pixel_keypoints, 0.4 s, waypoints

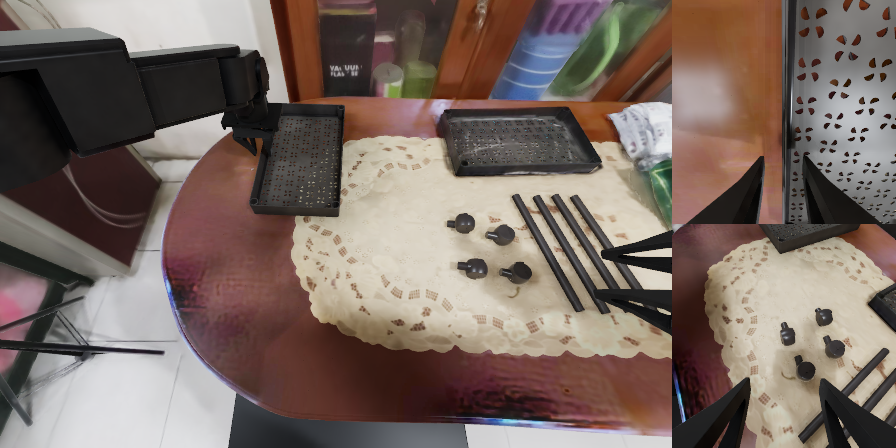R 318 59 344, -63 -1 77, 51 -76 41, 53. L -152 -153 617, -1 54 84, 100 5 -2, 29. Base. Camera 487, -1 -50 -87

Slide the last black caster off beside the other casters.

R906607499769620495777537502 L405273406436364423407362423
